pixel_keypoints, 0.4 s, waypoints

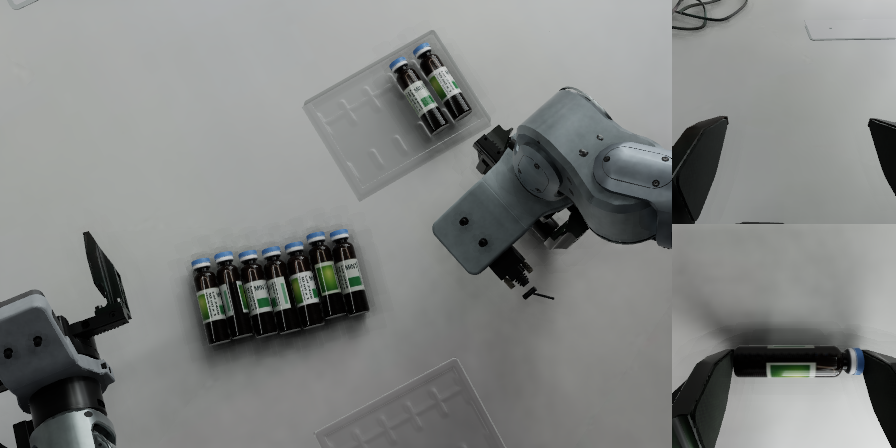R 151 -19 851, 0 21 98, -63 -76 16, 69. L -223 31 785, -33 -81 48, 94 -35 4, 82. Camera 848, 0 -19 -98

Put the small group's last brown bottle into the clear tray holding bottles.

R719398486720513489658408487
